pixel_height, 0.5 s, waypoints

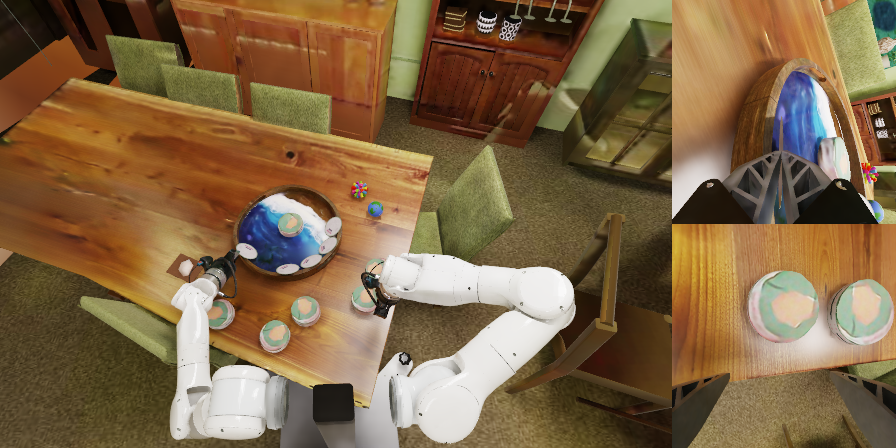R 132 1130 462, -5 98 19, 38 -15 91, 81. L -384 1191 670, 21 49 84, 47 -81 36, 0. Camera 1259, -2 83 56, 100 2 0

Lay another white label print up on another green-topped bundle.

L238256103500500500499
